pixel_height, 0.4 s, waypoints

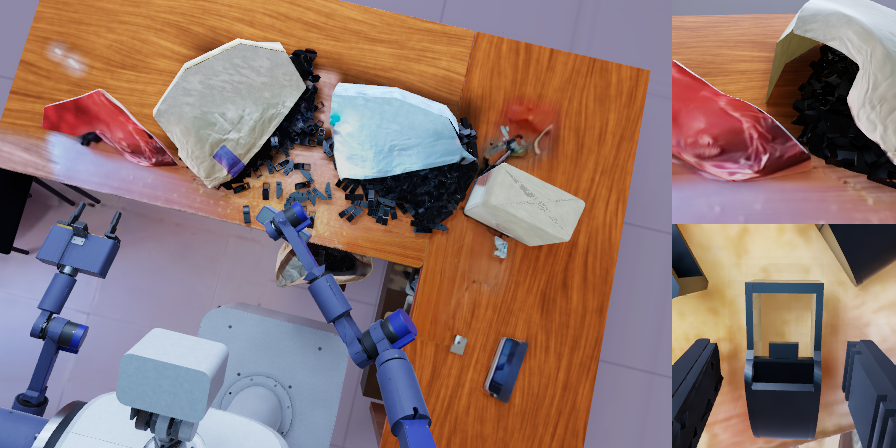R -142 1350 132, 4 99 14, 82 4 -57, 36. L -574 1077 138, 23 33 92, 97 1 -25, 82. Camera 1671, 0 99 10, 100 0 0

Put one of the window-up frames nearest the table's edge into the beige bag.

R290225320500500501494 L100212592500500500500
